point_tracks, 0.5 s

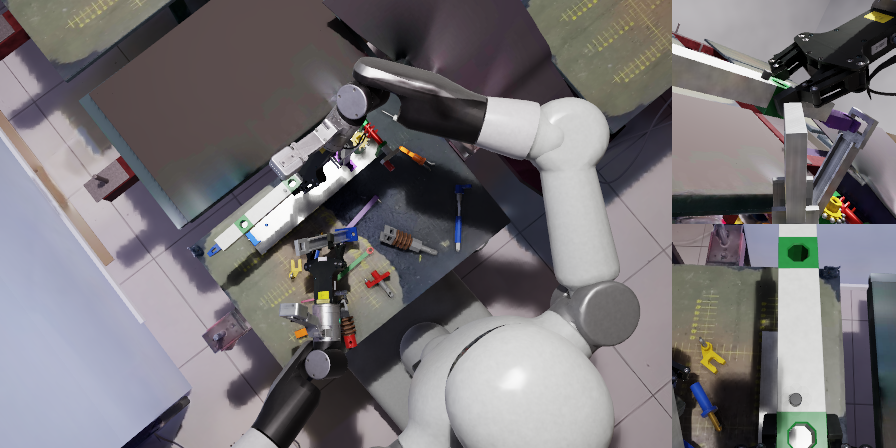R -84 -83 1106, -52 51 68, -66 -75 6, 28. L -24 35 1189, -2 -98 20, 89 -11 -44, 20. Camera 1302, 0 -8 -100
0: (324.2, 145.1, 1.024)
1: (301.3, 191.2, 1.105)
2: (285.4, 172.9, 1.107)
10: (325.8, 297.3, 1.165)
11: (333.2, 239.5, 1.181)
12: (316.5, 241.3, 1.198)

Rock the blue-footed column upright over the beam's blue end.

0: (328.9, 140.4, 1.024)
1: (300.9, 181.3, 1.106)
2: (294.3, 173.7, 1.107)
10: (325.9, 297.3, 1.165)
11: (329.0, 240.0, 1.185)
12: (320.7, 240.9, 1.194)
